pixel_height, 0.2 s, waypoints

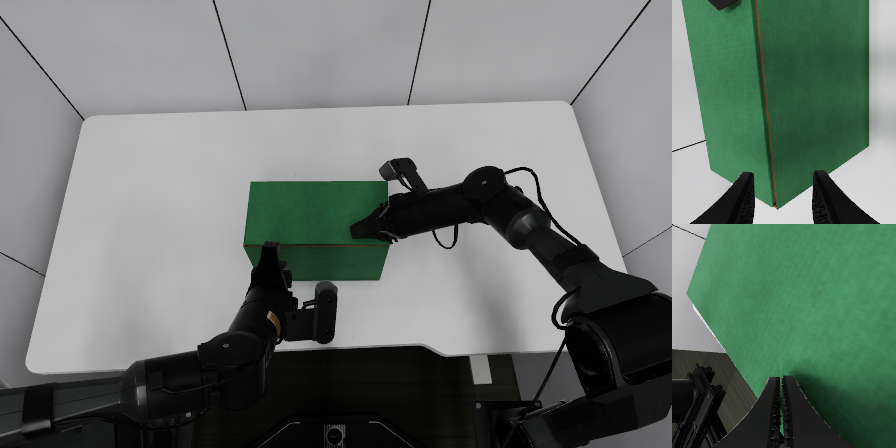R 40 680 307, -80 60 3, 55 71 45, 0. L -81 640 211, 9 71 70, -8 70 -71, 29. Camera 880, 0 91 42, 100 0 0

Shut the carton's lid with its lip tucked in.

R371218225502503493500 L279279240500501500501
